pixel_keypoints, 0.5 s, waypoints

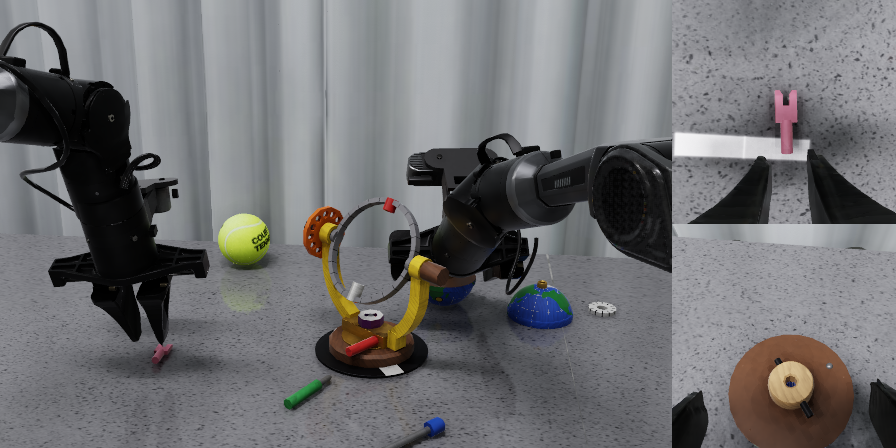R 124 51 914, -4 34 94, 100 -2 5, 87. L -183 99 789, 11 83 54, 99 -7 -9, 19. Camera 391, 0 -95 -32

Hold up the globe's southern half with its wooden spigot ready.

R624530533559580530654576529 L282498500334649500292653500
